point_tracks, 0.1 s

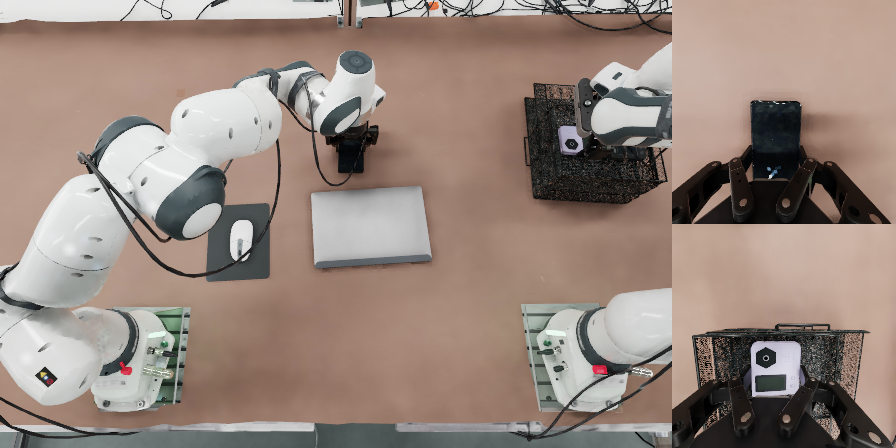R 603 -207 990, 1 22 97, 8 -97 22, 76. L 42 -216 1146, 1 32 95, 100 0 -1, 73. Camera 1022, -1 -32 -95
0: (611.8, 116.8, 0.873)
1: (581.1, 158.6, 0.979)
2: (578.8, 122.5, 1.001)
10: (351.9, 125.3, 1.032)
11: (367.0, 148.5, 1.145)
12: (334.5, 148.6, 1.146)

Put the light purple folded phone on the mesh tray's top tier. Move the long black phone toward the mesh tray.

0: (615.4, 120.5, 0.871)
1: (583.7, 154.1, 0.982)
2: (582.3, 133.2, 0.994)
10: (351.5, 125.6, 1.031)
11: (359.5, 149.0, 1.144)
12: (341.2, 149.0, 1.145)
